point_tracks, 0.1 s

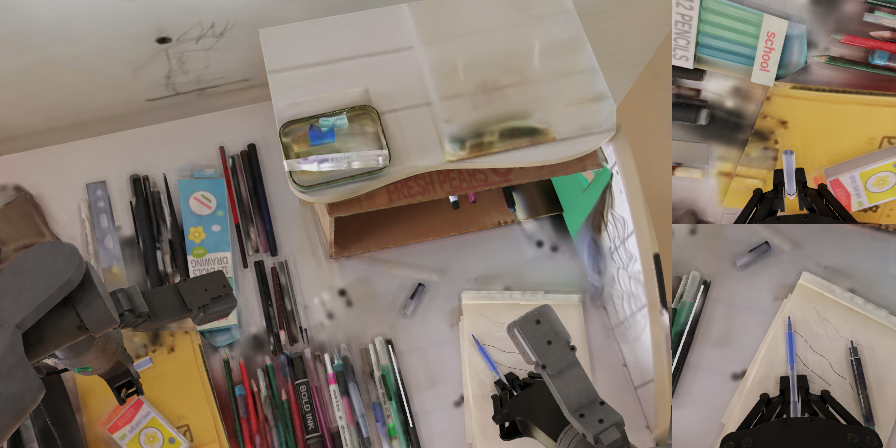R 183 172 884, -29 -20 93, 86 -48 17, 7. L -222 155 881, -1 34 94, 46 84 -30, 10. Camera 905, 0 -34 -94
0: (569.6, 433.9, 0.772)
1: (496.6, 391.2, 0.882)
2: (517.3, 378.2, 0.886)
10: (98.8, 347.7, 0.768)
11: (133.3, 382.7, 0.877)
12: (122.5, 357.4, 0.885)

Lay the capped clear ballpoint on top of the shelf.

0: (569.1, 434.3, 0.773)
1: (499.2, 390.4, 0.884)
2: (514.6, 380.8, 0.887)
10: (99.6, 348.1, 0.770)
11: (132.0, 378.7, 0.880)
12: (124.8, 362.0, 0.886)
